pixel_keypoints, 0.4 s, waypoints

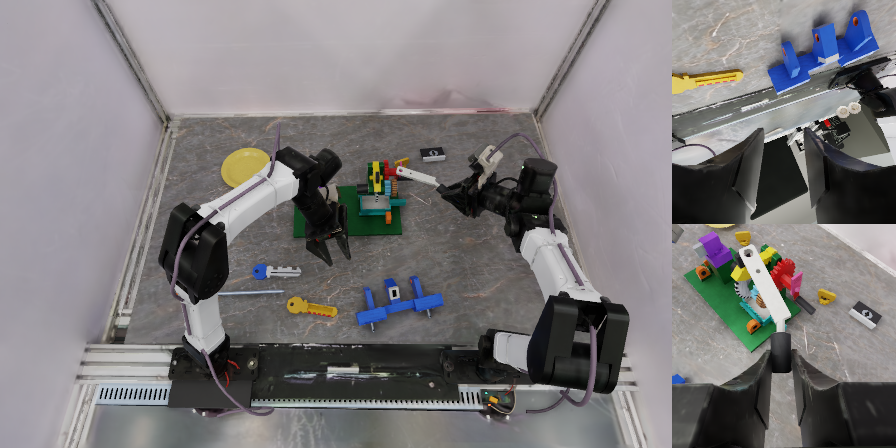R 255 -73 913, -71 -40 58, 66 -67 34, 20. L 5 70 893, 43 66 61, 90 -30 -31, 38. Camera 962, -3 -48 -88

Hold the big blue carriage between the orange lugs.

R663482500610456504616447496 L510506505531566512504576488
